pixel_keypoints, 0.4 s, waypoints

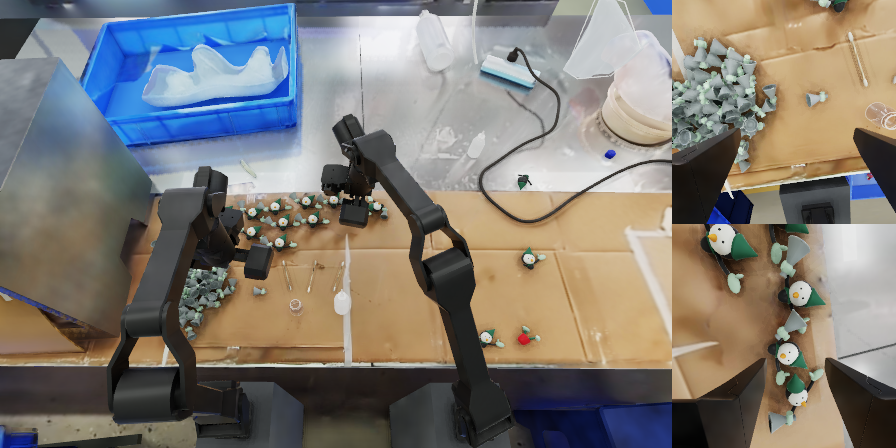R 47 -63 914, -8 30 95, 17 -94 31, 44. L -212 94 763, 1 49 87, 98 15 -10, 86. Camera 833, -1 -48 -87

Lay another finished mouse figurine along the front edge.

R524444549517493539521458542 L379530500421576500371563500
